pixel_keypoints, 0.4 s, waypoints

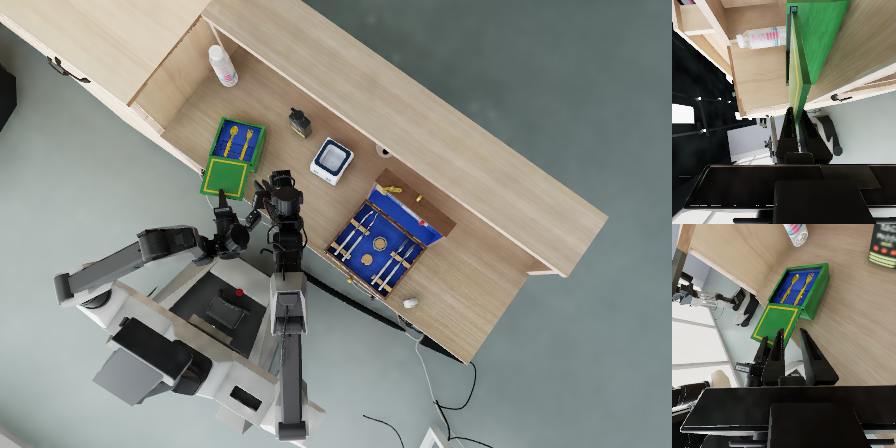R -205 -111 1353, -51 -64 58, 81 -12 58, 19. L -328 -88 1431, -16 -94 31, -5 32 95, 5. Camera 1499, 0 -12 -99

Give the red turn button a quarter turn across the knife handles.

R445480500418440498433438501 L388506504388450502386446508
